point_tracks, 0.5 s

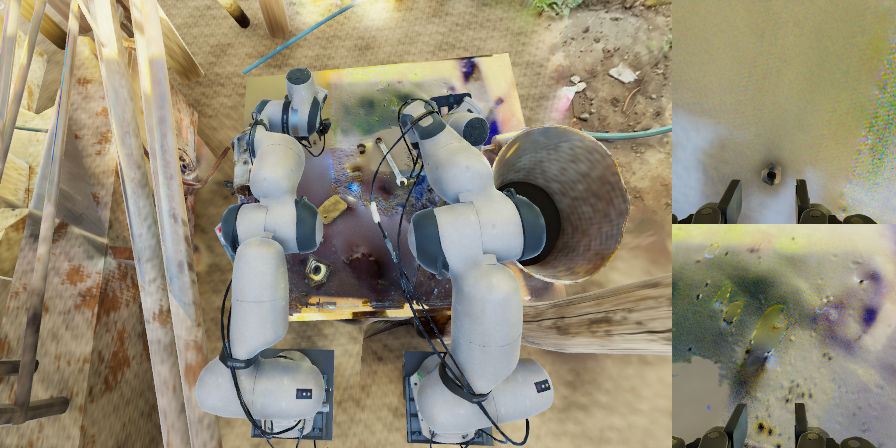R 330 -328 1186, -2 -31 95, 99 -12 -2, 35. L -80 -311 1300, 6 26 96, 96 -28 1, 39. Camera 1150, -6 -34 -94
0: (445.9, 127.8, 1.072)
1: (426.5, 127.0, 1.186)
2: (442.8, 125.0, 1.185)
10: (309.8, 121.6, 1.184)
11: (321.9, 137.0, 1.300)
12: (306.4, 141.4, 1.300)

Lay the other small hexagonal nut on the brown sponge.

10: (310.6, 124.7, 1.205)
11: (322.3, 138.8, 1.322)
12: (307.3, 143.2, 1.321)
